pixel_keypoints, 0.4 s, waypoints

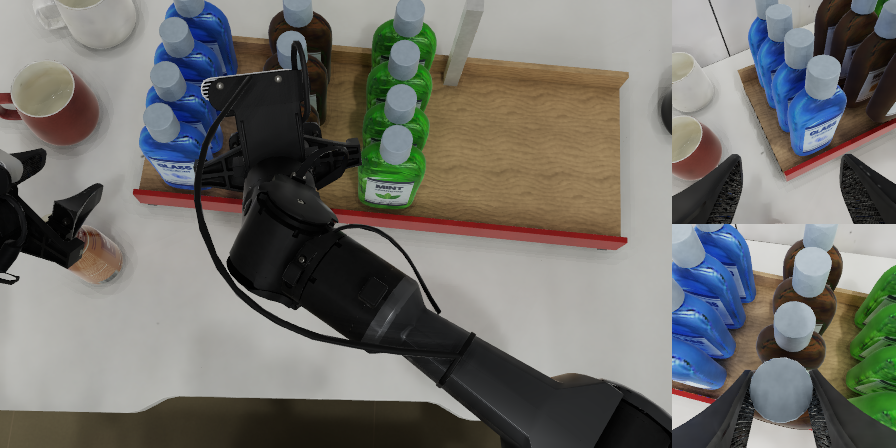R -57 -86 678, -10 -44 89, 99 -14 4, 31. L -258 -43 664, 37 -47 80, 86 50 -10, 59. Camera 864, 0 -28 -96

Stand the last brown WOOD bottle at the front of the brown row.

R442424486419354487457346487 L141531514273482511205417517
